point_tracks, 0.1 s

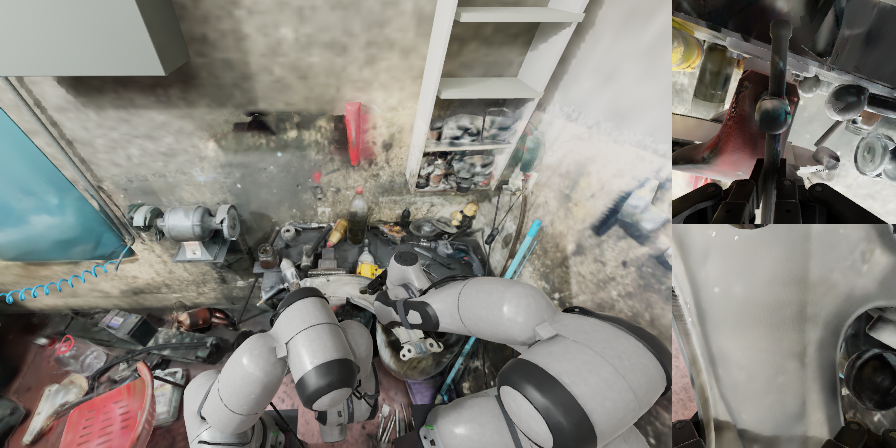R 212 348 978, 4 72 69, 75 -48 46, 85. L -57 368 993, -15 -75 64, -93 33 16, 14. Camera 1088, -2 -67 -74
0: (396.6, 300.6, 0.895)
1: (383.5, 326.7, 0.954)
2: (401.7, 308.5, 1.002)
10: (325.0, 355.3, 0.916)
11: (316.9, 322.6, 0.996)
12: (325.1, 320.2, 0.990)

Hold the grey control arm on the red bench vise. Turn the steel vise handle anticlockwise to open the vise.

0: (395.3, 292.9, 0.896)
1: (381.8, 318.0, 0.959)
2: (399.7, 300.7, 1.005)
10: (316.0, 357.0, 0.922)
11: (309.5, 324.7, 1.005)
12: (312.7, 322.5, 0.996)
